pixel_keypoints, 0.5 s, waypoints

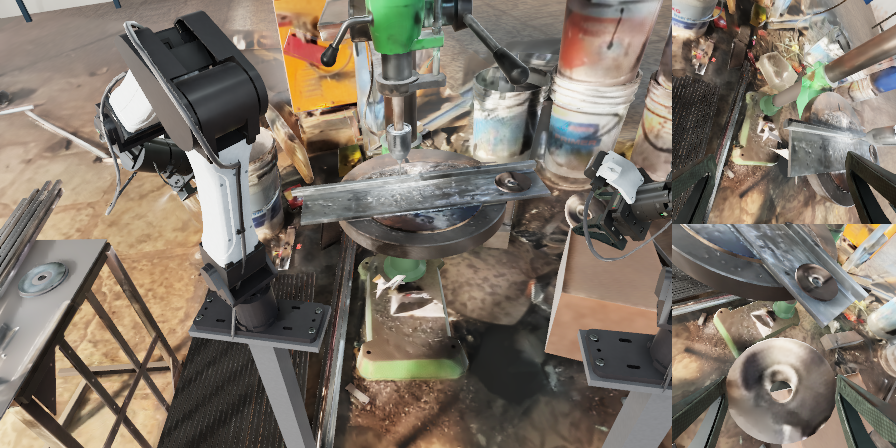R 437 -22 778, -41 11 90, 55 -76 35, 82. L -214 -111 844, 48 -2 88, 70 -59 -39, 98. Camera 1065, -11 -78 -61

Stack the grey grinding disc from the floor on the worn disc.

R809455393709487387720404348 L392382455475344369443383448
